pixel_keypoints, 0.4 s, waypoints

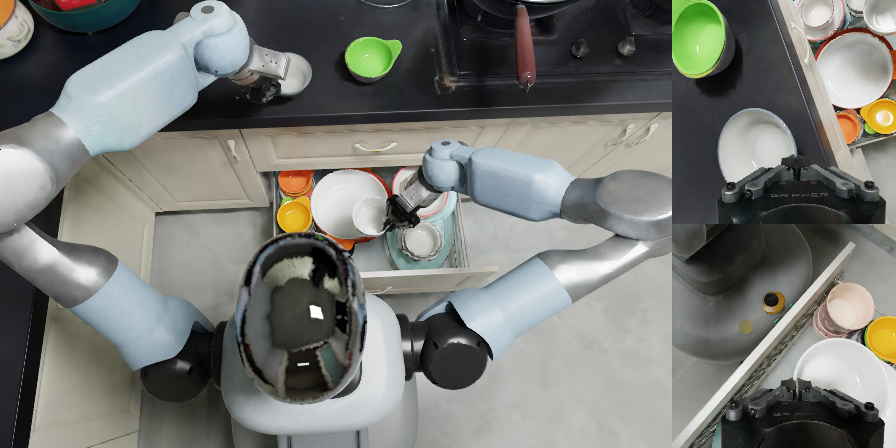R 127 17 1140, -33 46 83, -66 -74 15, 4. L -122 -281 944, 19 -3 98, -27 96 8, 2. Camera 1645, 0 -31 -95

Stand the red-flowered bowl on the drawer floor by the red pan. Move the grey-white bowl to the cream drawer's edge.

R583511585566546576562539575 L452280503467311502469299503
